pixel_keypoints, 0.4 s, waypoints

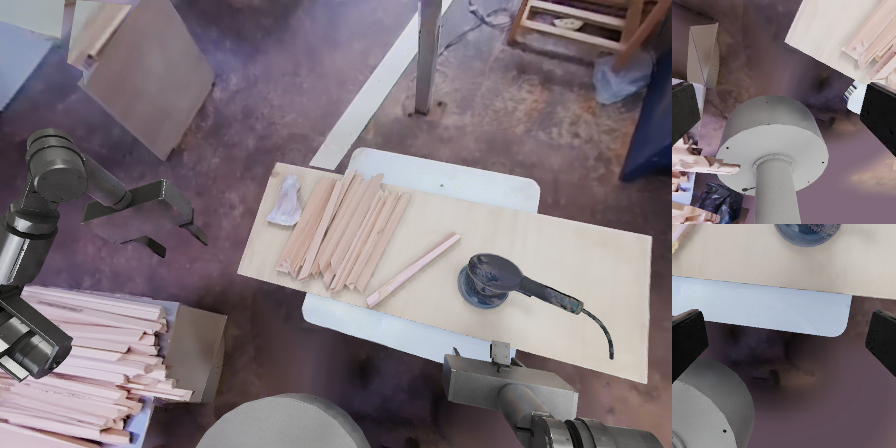R 264 244 709, 15 5 99, 98 13 -16, 94. L -324 43 837, 28 48 83, 95 -26 -17, 94. Camera 984, -14 -34 -93

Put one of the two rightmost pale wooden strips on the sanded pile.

R664737500614695500680712500 L351486446410519457359559430
